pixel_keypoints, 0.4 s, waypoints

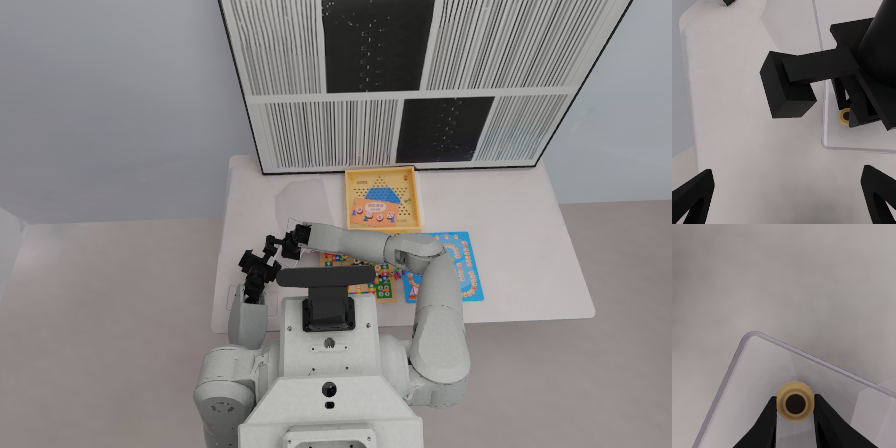R -203 118 1521, -43 38 82, 4 -89 45, 23. L -265 122 1380, -1 -41 91, 87 45 21, 89. Camera 1420, -2 -46 -89

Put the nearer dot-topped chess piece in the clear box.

R460530501449551502449540499 L421575500439559499415540501
